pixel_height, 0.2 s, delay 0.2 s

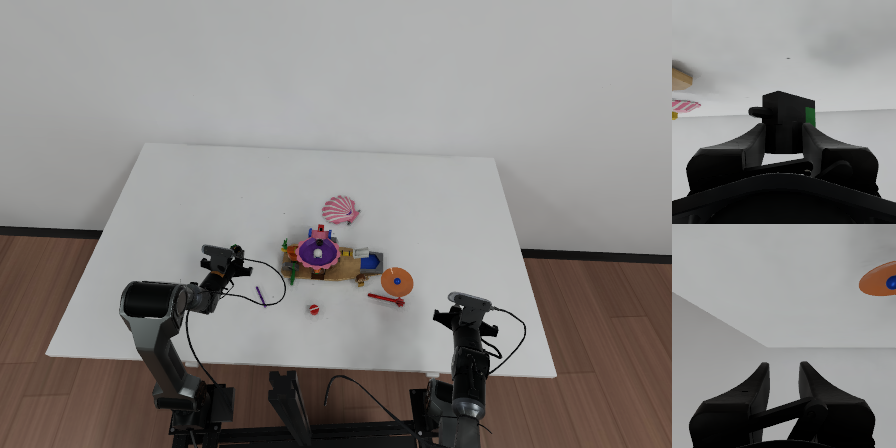R 343 877 360, 27 58 77, -95 5 29, 23. L -274 967 559, 15 46 88, -98 -2 18, 30. Camera 1053, 2 82 57, 100 -3 0

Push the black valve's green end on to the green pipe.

R463308175500500500499 L266274095505546502490
